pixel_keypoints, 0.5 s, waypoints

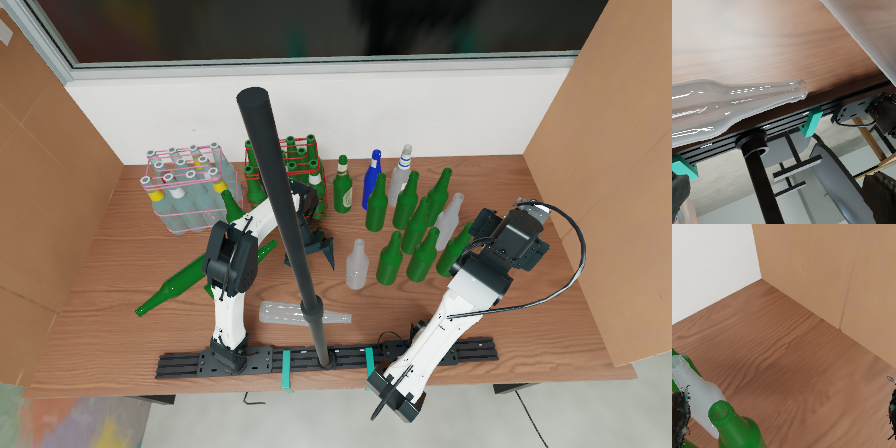R 377 7 712, 61 -38 69, 75 55 -37, 91. L -52 121 938, 38 85 36, 92 -29 -28, 90. Camera 1008, -1 -55 -84

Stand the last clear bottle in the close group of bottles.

R660542500653485498700526502 L466532453488598453459573500
